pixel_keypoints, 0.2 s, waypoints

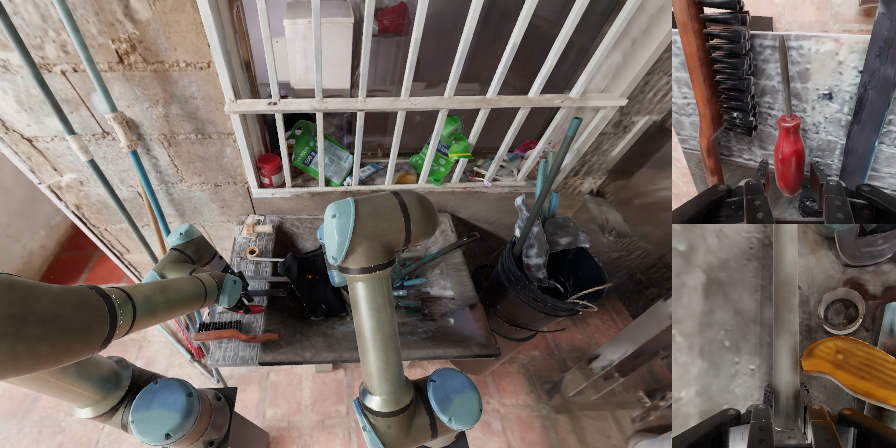R 34 130 1223, 18 32 93, 1 94 -33, 23. L -277 256 948, 40 73 55, -4 -59 81, 39. Camera 1223, 1 -64 -77

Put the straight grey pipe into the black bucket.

R502527469507535469507542476 L387578482413601488408627478
